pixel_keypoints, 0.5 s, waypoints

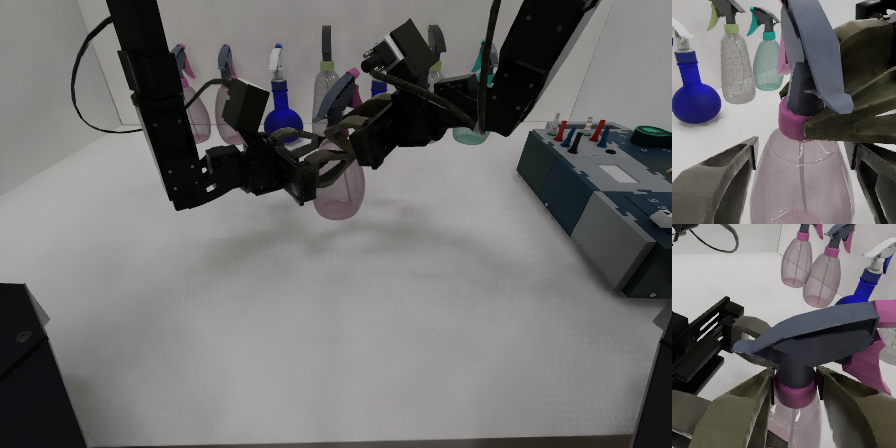R 6 -131 464, -72 -13 68, 60 -62 51, 28. L 1 -104 488, 83 -30 47, 55 49 -67, 60. Camera 310, -1 -80 -60

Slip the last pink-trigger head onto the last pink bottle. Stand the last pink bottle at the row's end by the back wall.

R580357511499368522508362495 L423421500509400528493385474
